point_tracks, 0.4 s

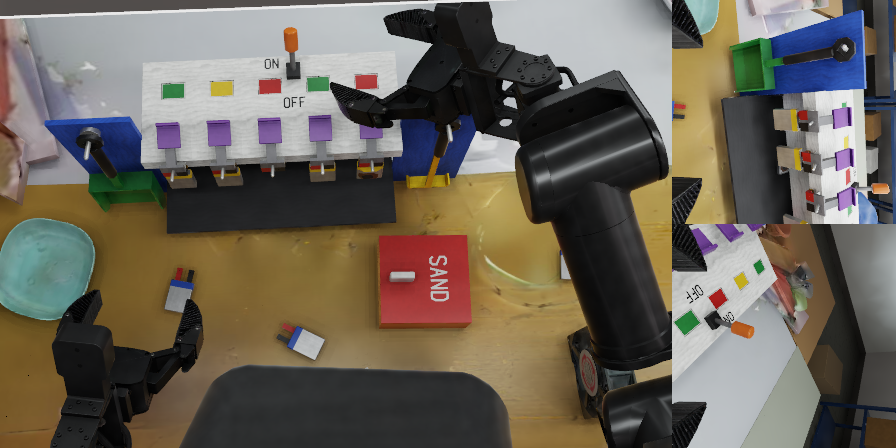R 21 -200 901, -75 -33 57, 57 -76 31, 105. L -231 86 925, 9 -64 77, 99 9 -3, 105. Camera 1104, 0 -27 -96
0: (437.0, 77.4, 0.832)
1: (323.3, 92.7, 0.882)
2: (382.6, 20.0, 0.921)
10: (116.7, 372.0, 0.833)
11: (197.7, 299.7, 0.923)
12: (96.5, 289.7, 0.927)

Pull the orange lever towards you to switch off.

0: (373.5, 42.9, 0.832)
1: (271.9, 72.3, 0.897)
2: (328.3, -6.3, 0.926)
